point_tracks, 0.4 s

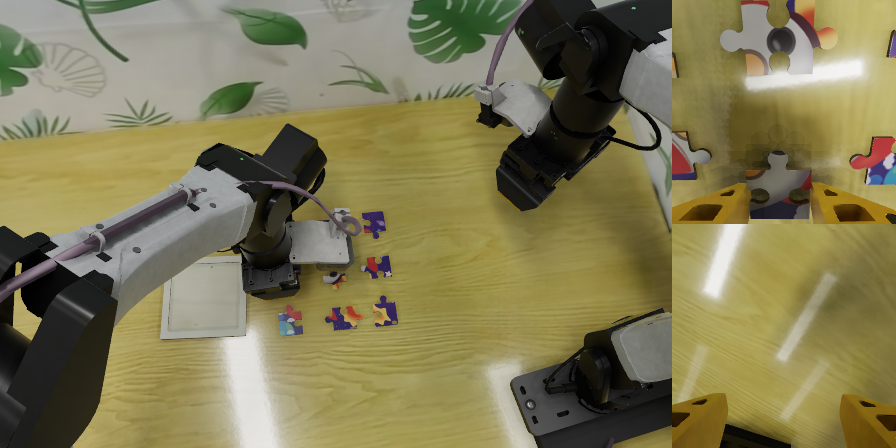R 236 -53 690, 0 40 91, 75 -61 27, 55. L -74 61 765, 7 40 91, 13 90 -41, 29. Camera 753, 0 -40 -92
0: (574.4, 121.1, 0.580)
1: (514.8, 197.7, 0.680)
2: (556.9, 160.2, 0.700)
10: (262.5, 235.7, 0.656)
11: (281.1, 288.8, 0.755)
12: (277.6, 253.8, 0.775)

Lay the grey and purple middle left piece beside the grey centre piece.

0: (574.2, 121.0, 0.580)
1: (514.5, 197.8, 0.680)
2: (557.0, 159.9, 0.700)
10: (270.2, 238.1, 0.664)
11: (286.4, 289.7, 0.764)
12: (283.3, 257.0, 0.783)
